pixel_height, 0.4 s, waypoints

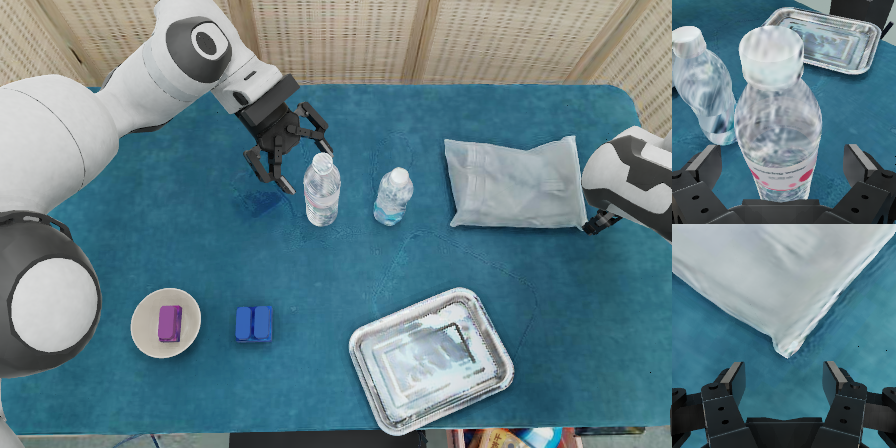R 497 804 322, 1 100 0, 81 -1 59, 55. L -37 726 373, 57 63 -53, -68 2 -73, 85. Camera 877, 1 93 36, 100 -1 0

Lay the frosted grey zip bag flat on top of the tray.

R591223036500501500501 L274143194502501505501
